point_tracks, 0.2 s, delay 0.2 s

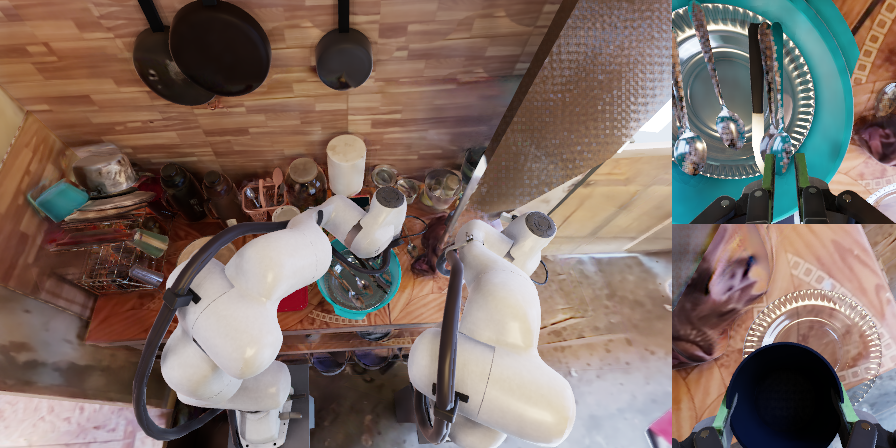R 480 121 1096, 6 35 93, 91 37 -20, 73. L 140 104 1106, 4 49 87, 79 -55 28, 20. Camera 1210, -2 -49 -87
0: (503.1, 252.0, 0.984)
1: (473.7, 256.8, 1.106)
2: (503.2, 268.5, 1.087)
10: (382.9, 239.6, 1.002)
11: (384.6, 253.0, 1.112)
12: (375.2, 260.2, 1.101)

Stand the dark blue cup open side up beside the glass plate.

0: (515.6, 252.8, 1.022)
1: (490.8, 256.2, 1.142)
2: (507.6, 259.4, 1.136)
10: (383.8, 239.9, 1.001)
11: (385.0, 253.5, 1.111)
12: (375.7, 260.7, 1.100)
